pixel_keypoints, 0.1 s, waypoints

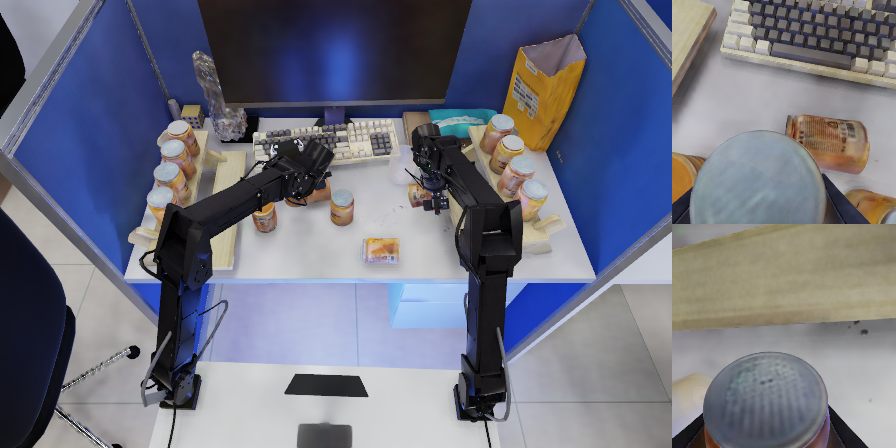R 255 -83 1060, 25 26 93, 2 96 -27, 63. L -106 -103 1019, -20 -14 97, 95 -28 15, 63. Camera 925, 1 -56 -83

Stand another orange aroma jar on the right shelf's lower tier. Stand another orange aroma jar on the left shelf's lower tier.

R596428523607403494619419508 L426392549421393536406405534
